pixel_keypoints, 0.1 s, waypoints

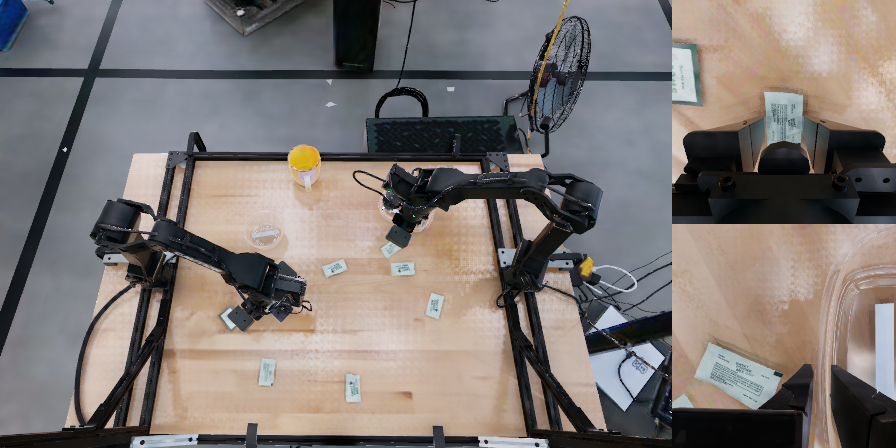R 170 -6 1069, -21 29 93, 46 -81 35, 8. L -171 196 1017, -1 41 91, 66 -68 31, 31. Camera 1020, 0 -41 -91

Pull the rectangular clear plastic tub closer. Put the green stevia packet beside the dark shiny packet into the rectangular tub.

R582474500563501501565492499 L425598500438607499426626501
